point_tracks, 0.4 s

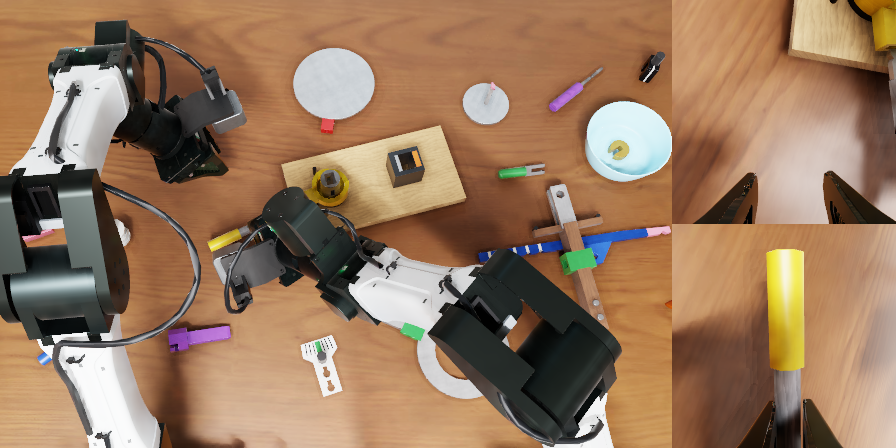R -106 5 915, -58 -22 78, -29 -84 -46, 11. L -164 -86 907, 52 26 81, 36 79 -49, 31. Camera 898, 0 -33 -94
0: (306.0, 249.8, 0.821)
1: (262.5, 236.9, 0.922)
2: (254.8, 218.3, 0.908)
10: (150.4, 127.6, 0.810)
11: (221.1, 175.2, 0.895)
12: (210.9, 147.6, 0.920)

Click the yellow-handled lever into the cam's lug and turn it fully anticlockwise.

0: (300.5, 249.2, 0.822)
1: (260.8, 230.0, 0.924)
2: (256.0, 217.8, 0.914)
10: (150.4, 127.6, 0.809)
11: (220.9, 175.0, 0.895)
12: (210.9, 147.7, 0.919)
